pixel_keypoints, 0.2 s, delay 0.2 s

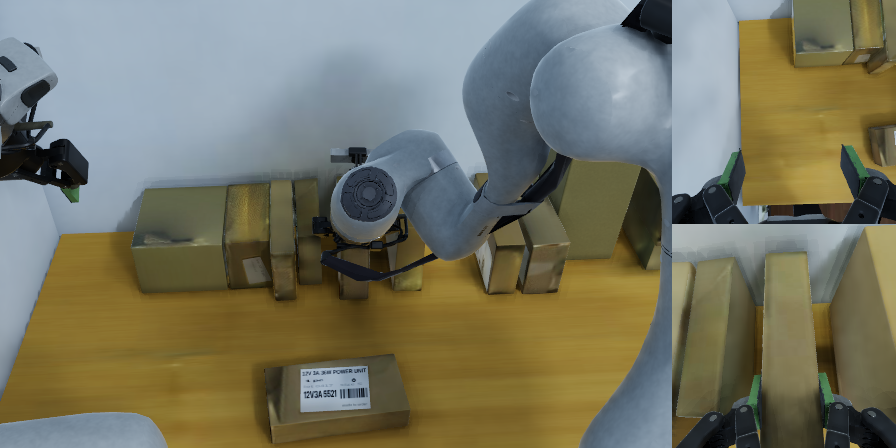R 29 13 1211, -3 14 99, 100 -3 4, 49. L -352 -33 834, -2 38 92, 100 -5 5, 88. Camera 892, 0 -77 -64

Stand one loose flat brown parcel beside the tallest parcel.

R522497502508513502525512501 L159384500
